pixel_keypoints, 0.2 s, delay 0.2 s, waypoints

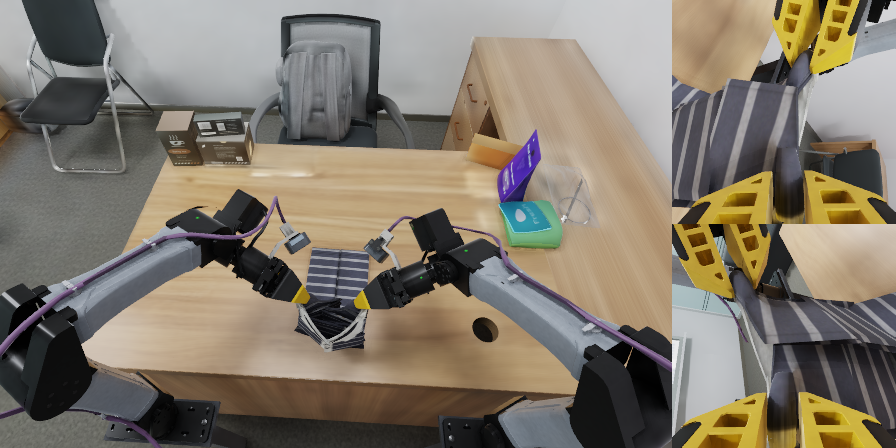R 47 143 654, -90 40 18, 26 15 95, 11. L -61 131 648, 83 54 14, 22 -8 -97, 12. Camera 818, 0 -58 -81

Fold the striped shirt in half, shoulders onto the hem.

R588532579530571572533572553 L418509584469561578467562558
